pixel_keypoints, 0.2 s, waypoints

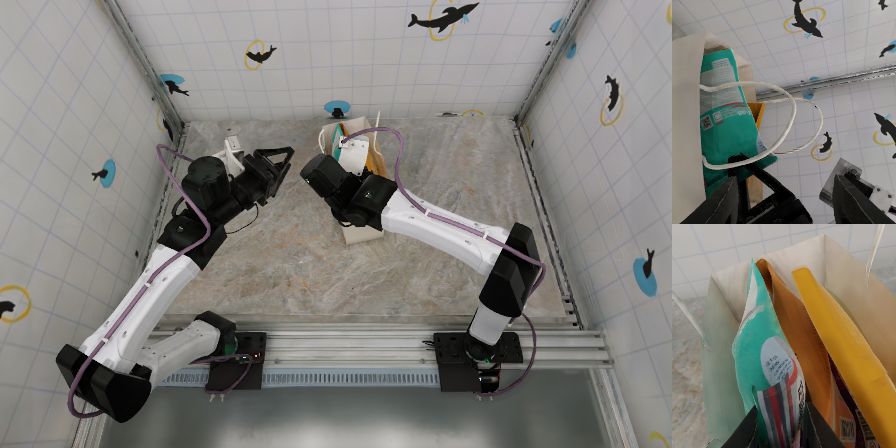R 23 -128 828, 2 -53 85, 99 14 6, 17. L -99 -129 739, 63 -60 49, 26 -44 -86, 44. Camera 943, -3 -49 -87

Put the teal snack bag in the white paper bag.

R510450498498411497522417499 L406453500453388496449418503
